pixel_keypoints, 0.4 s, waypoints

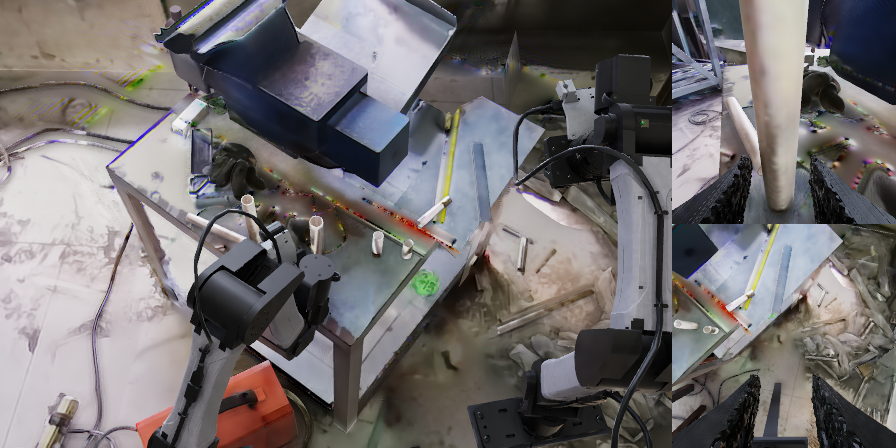R 323 -81 990, -7 8 99, 99 -13 8, 38. L -141 33 1236, -56 -62 56, 83 -47 30, 41. Camera 1106, 0 -52 -85

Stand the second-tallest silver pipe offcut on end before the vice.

R761394500702420500743413500 L458632434446543442411567443
